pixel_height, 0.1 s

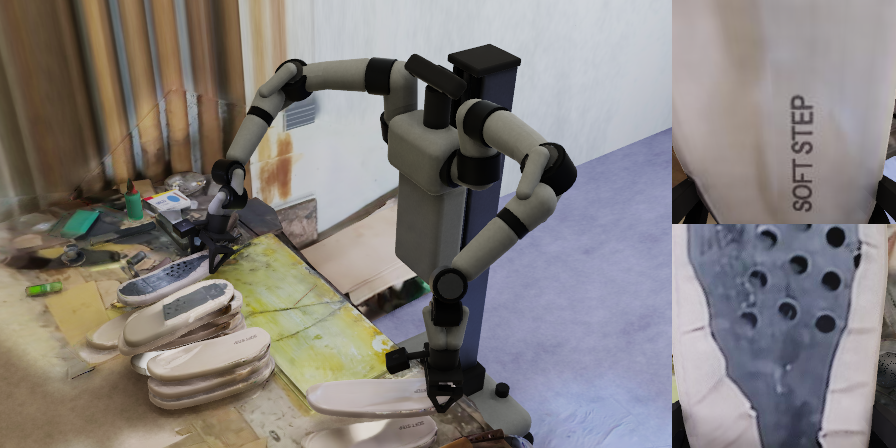R -323 1160 1530, -32 91 -27, -64 0 77, 76. L 204 1148 1086, -1 100 0, -1 0 100, 73. Base. Camera 1250, 0 56 83, 100 0 0

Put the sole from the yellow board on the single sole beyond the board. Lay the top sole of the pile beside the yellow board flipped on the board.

R199265092500499500459 L439394101500500500459
